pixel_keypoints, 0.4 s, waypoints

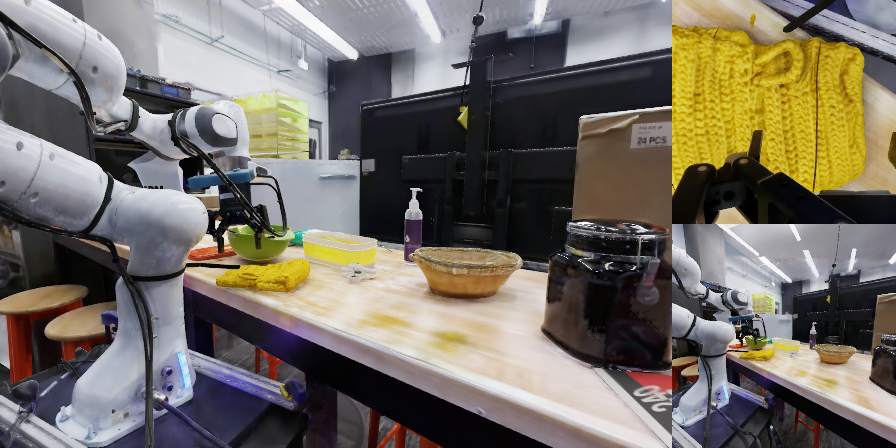R -228 65 776, 9 100 -2, -99 10 13, 88. Camera 235, 0 -99 -13

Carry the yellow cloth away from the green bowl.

R404503511429575516385578509
